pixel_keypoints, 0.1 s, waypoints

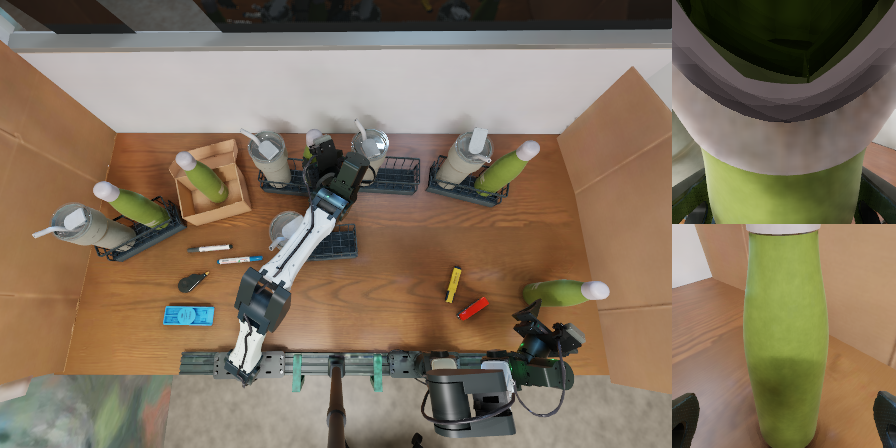R 558 235 786, 68 -63 39, 72 67 -18, 90. L -54 -186 839, -41 -68 61, 90 -41 15, 64. Camera 981, 0 -27 -96

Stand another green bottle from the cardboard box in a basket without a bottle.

R694691502695611502734660500 L498441522488400519474409525
